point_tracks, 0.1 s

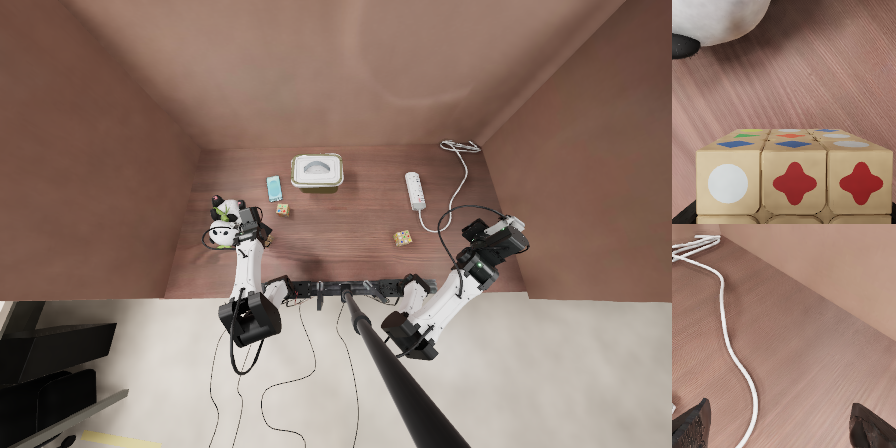R 506 14 633, 63 -40 66, 68 70 -22, 60. L -338 49 815, -38 5 92, 54 -80 27, 56. Camera 891, 0 -30 -95
0: (481.9, 245.1, 0.554)
1: (476.0, 220.0, 0.642)
2: (496.3, 236.8, 0.624)
10: (257.7, 235.4, 0.704)
11: (263.6, 228.3, 0.825)
12: (252.1, 242.5, 0.805)

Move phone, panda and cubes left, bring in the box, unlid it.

0: (481.9, 245.0, 0.553)
1: (476.1, 220.0, 0.642)
2: (496.4, 236.7, 0.624)
10: (259.2, 235.8, 0.713)
11: (264.6, 230.9, 0.833)
12: (256.0, 241.3, 0.818)
